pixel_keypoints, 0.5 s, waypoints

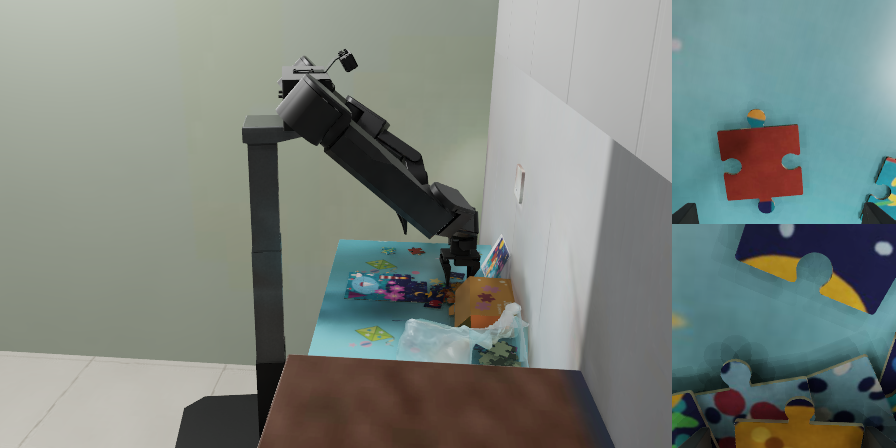R 348 164 1862, -1 94 34, 100 0 5, 55. L 252 20 2083, 3 98 18, -98 6 -17, 59. Base. Camera 811, 0 -94 -34

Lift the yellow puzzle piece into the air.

R626526499609585499638584498 L578454500565511500591508500
